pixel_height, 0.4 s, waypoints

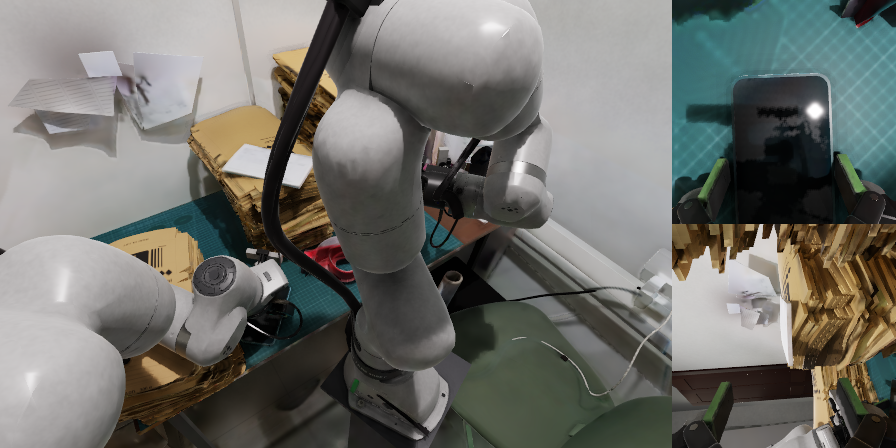R 84 505 629, -93 5 36, 5 100 -2, 91. L -167 791 469, 7 93 37, 99 -1 -17, 91. Camera 795, 0 72 69, 100 0 0

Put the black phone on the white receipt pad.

R374178289500500500499 L268310006499500501457
